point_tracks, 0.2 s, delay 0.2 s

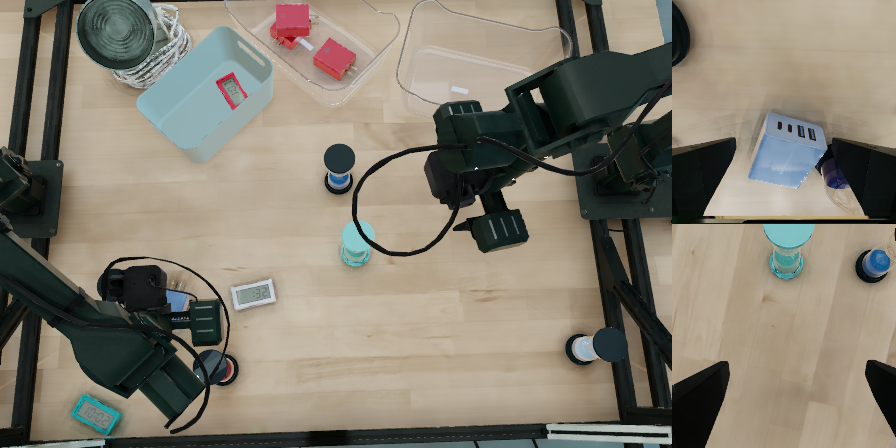R 151 -36 777, -34 34 88, -27 -93 25, 79. L -250 138 881, -2 -3 100, -100 6 -2, 79. Camera 909, 1 -27 -96
0: (505.1, 156.6, 0.671)
1: (463.4, 231.9, 0.764)
2: (439.6, 162.3, 0.789)
10: (142.8, 334.6, 0.761)
11: (133.5, 319.1, 0.880)
12: (200.8, 314.9, 0.882)

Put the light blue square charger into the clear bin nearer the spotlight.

0: (505.2, 156.6, 0.671)
1: (463.5, 232.1, 0.764)
2: (439.6, 162.3, 0.789)
10: (143.3, 334.7, 0.762)
11: (156.5, 317.5, 0.882)
12: (178.4, 316.1, 0.883)
